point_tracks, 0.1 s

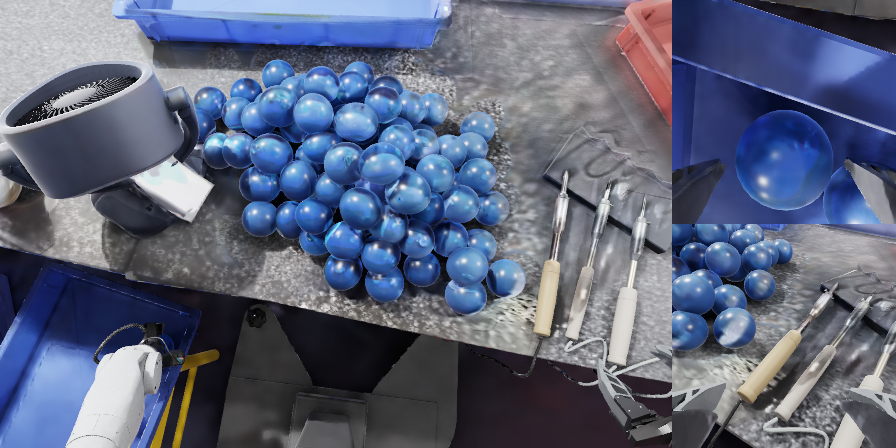R 410 193 596, -21 -57 79, 96 -28 6, 79. L -439 307 1059, -20 10 97, -3 99 -11, 78. Camera 765, 0 -29 -96
0: (710.3, 448.7, 0.501)
1: (599.4, 373.6, 0.593)
2: (665.2, 352.7, 0.598)
10: (146.4, 358.5, 0.942)
11: (155.9, 369.3, 1.053)
12: (158.9, 328.4, 1.064)

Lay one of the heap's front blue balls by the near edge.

10: (144.7, 360.3, 0.927)
11: (154.7, 371.0, 1.039)
12: (157.6, 329.4, 1.050)
